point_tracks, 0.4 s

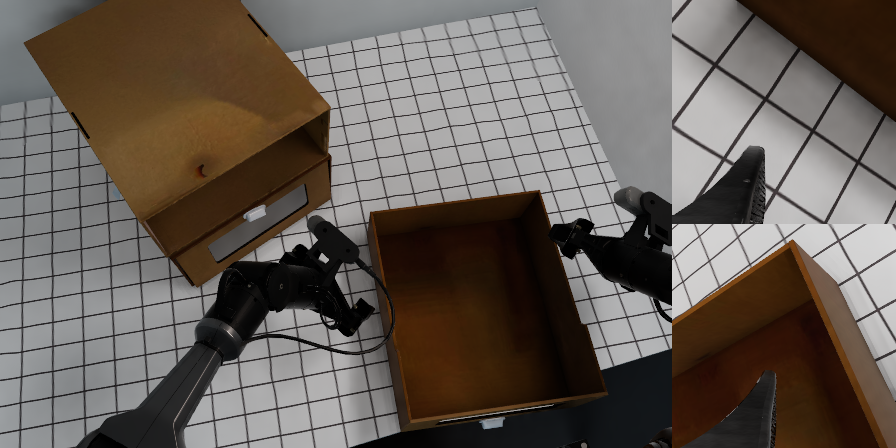R 357 31 874, -26 -21 94, 85 42 33, 89. L 9 98 907, 46 12 88, 68 59 -44, 98. Camera 968, 0 -38 -92
0: (643.7, 268.5, 0.761)
1: (554.6, 230.1, 0.856)
2: (608.3, 260.6, 0.892)
10: (300.9, 287.1, 0.801)
11: (369.7, 315.0, 0.881)
12: (315.8, 265.1, 0.933)

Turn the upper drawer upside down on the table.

0: (642.8, 240.2, 0.782)
1: (555.2, 194.9, 0.866)
2: (596.1, 245.6, 0.915)
10: (303.1, 269.0, 0.811)
11: (358.8, 297.2, 0.908)
12: (319.5, 230.6, 0.934)
